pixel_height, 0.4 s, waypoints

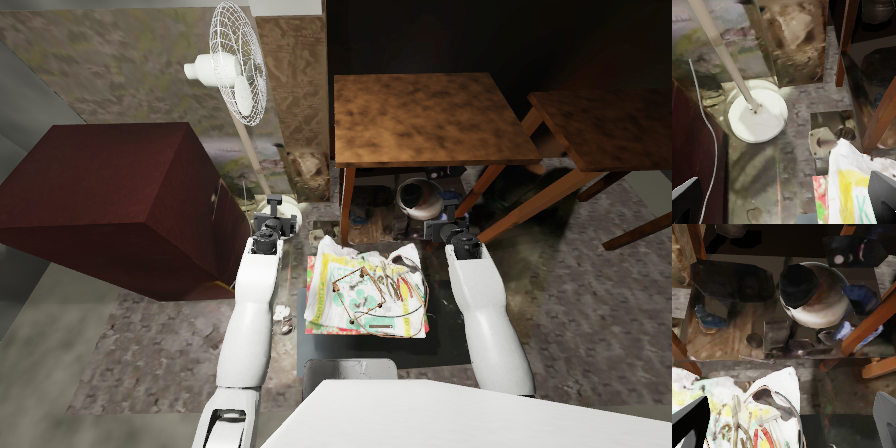R 360 719 430, 8 62 78, 99 -15 1, 89. L -209 705 448, -6 59 80, 99 14 -2, 89. Base. Camera 1413, -1 86 51, 100 1 0

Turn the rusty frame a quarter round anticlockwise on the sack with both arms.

R440222694500500500501 L279217709 B518506500
